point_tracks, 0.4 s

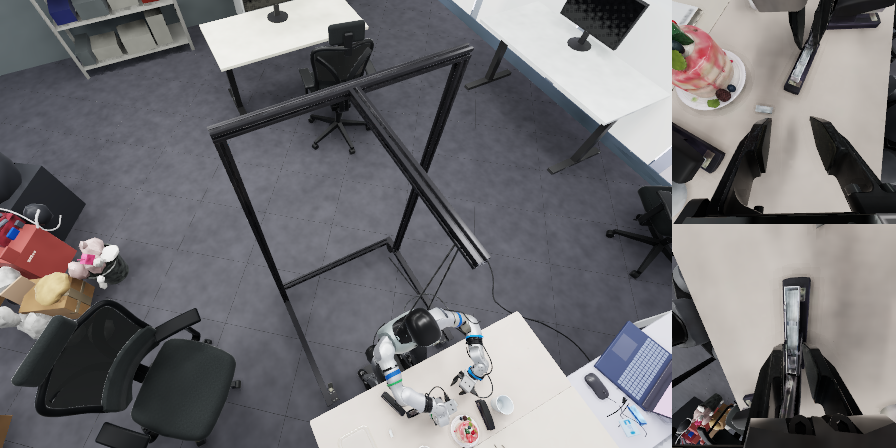R 428 821 1549, 3 22 98, 32 92 -22, 20. L 548 750 1562, -49 77 41, -70 -62 34, 45. Camera 1800, 0 -49 -87
0: (437.9, 414.8, 1.432)
1: (429.3, 401.7, 1.553)
2: (432.6, 410.8, 1.545)
10: (473.7, 373.2, 1.513)
11: (450.6, 383.4, 1.573)
12: (462.5, 394.7, 1.551)

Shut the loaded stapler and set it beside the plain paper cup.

0: (423.2, 409.2, 1.407)
1: (418.8, 395.0, 1.528)
2: (423.1, 403.9, 1.519)
10: (471.0, 381.7, 1.521)
11: (445.7, 387.1, 1.586)
12: (455.5, 401.2, 1.558)
